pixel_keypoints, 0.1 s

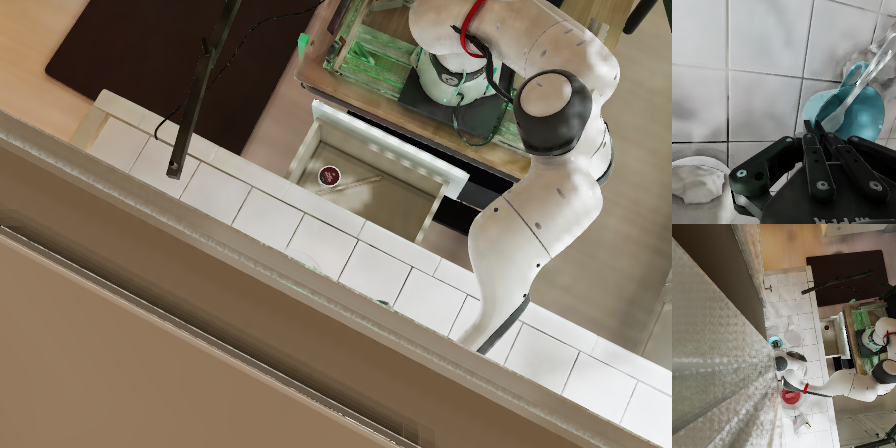R -72 254 1409, -23 15 96, -91 -38 -16, 7. Camera 1516, 0 -22 -98

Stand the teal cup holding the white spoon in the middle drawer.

R472728492465727493454721493
